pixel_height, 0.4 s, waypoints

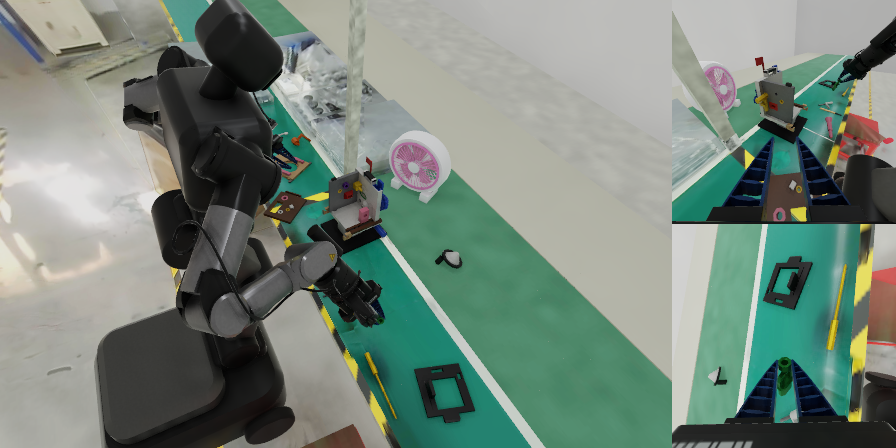R 125 971 584, 62 77 -11, -71 50 -49, 18. L -135 882 1107, 84 27 -47, -48 -2 -88, 30. Camera 1081, 1 73 69, 100 -1 0

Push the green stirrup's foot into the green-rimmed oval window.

R374301117550529523482 L291164198500500500501
